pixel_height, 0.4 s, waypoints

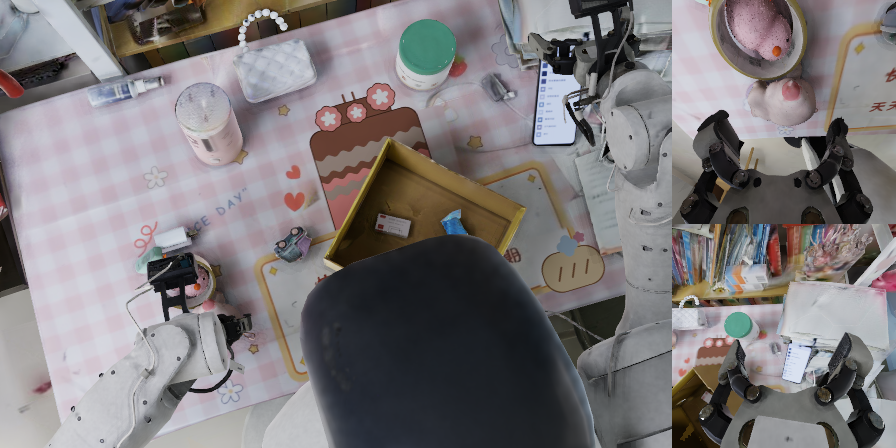R 328 1081 459, -22 57 79, 97 1 26, 120. L -196 1262 42, -3 99 13, 97 0 25, 120. Camera 1337, 0 99 16, 100 0 0

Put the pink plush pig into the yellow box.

R572025255500500500500 L210331035499500500501
